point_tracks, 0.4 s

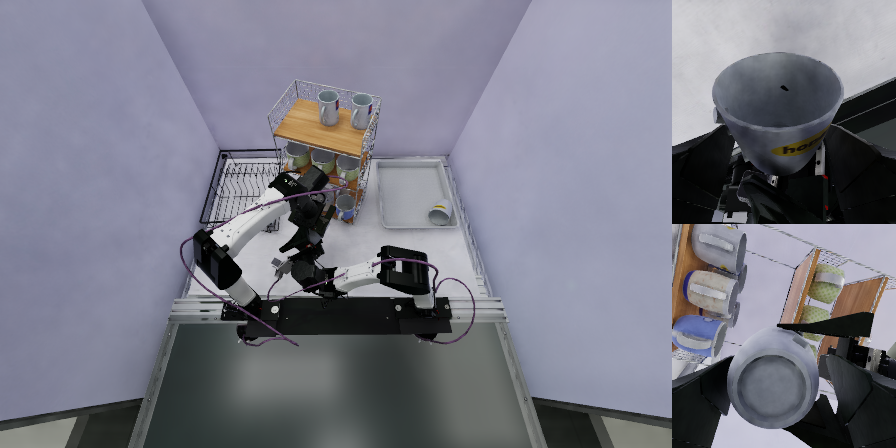R -95 28 852, -29 -79 54, -34 -44 -83, 91. L -81 16 850, 21 30 93, 88 36 -32, 81. Camera 956, -1 -50 -87
0: (316.9, 262.7, 0.787)
1: (315.0, 238.5, 0.898)
2: (300.9, 225.1, 0.806)
10: (300.4, 217.3, 0.738)
11: (325.2, 234.2, 0.834)
12: (300.3, 223.4, 0.866)

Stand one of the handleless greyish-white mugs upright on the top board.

0: (320.4, 273.7, 0.774)
1: (318.5, 247.8, 0.885)
2: (304.3, 235.1, 0.793)
10: (299.8, 214.7, 0.732)
11: (320.1, 226.9, 0.837)
12: (305.1, 220.3, 0.855)
